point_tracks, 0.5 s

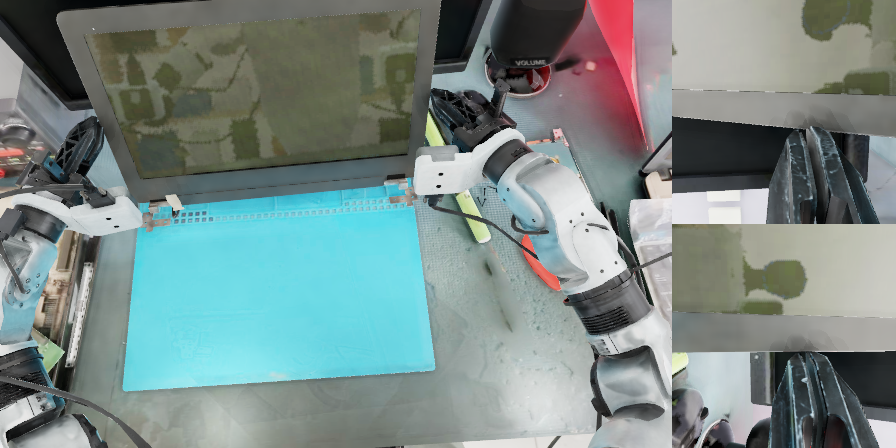R 114 -142 584, -52 -69 50, -5 -56 -83, 0. L -263 -105 561, 30 -88 37, 1 39 92, 0. Camera 639, 0 -37 -93
0: (510.4, 165.3, 0.524)
1: (436.0, 104.0, 0.592)
2: (438.1, 90.5, 0.575)
10: (36.1, 224.7, 0.517)
11: (96.9, 132.1, 0.570)
12: (88.7, 121.7, 0.552)

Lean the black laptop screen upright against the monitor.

0: (481.9, 163.5, 0.547)
1: (404.2, 103.0, 0.602)
2: (405.3, 91.2, 0.585)
10: (70.8, 214.5, 0.551)
11: (131.2, 126.1, 0.594)
12: (124.7, 117.4, 0.575)
